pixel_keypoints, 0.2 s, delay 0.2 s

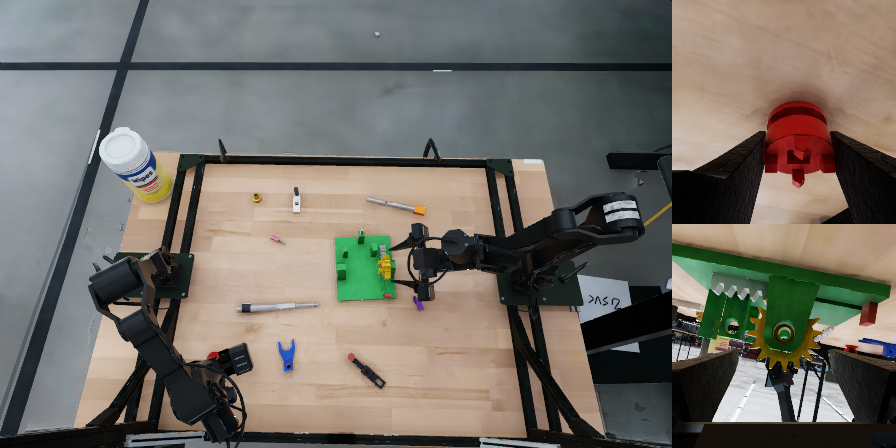R 147 104 991, -88 14 46, 5 97 -22, 74. L -291 329 946, -14 6 99, -94 32 -15, 38. Camera 1021, 0 -41 -91

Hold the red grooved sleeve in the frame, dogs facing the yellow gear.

R606554500557532501560592499 L361727454363719457382706458
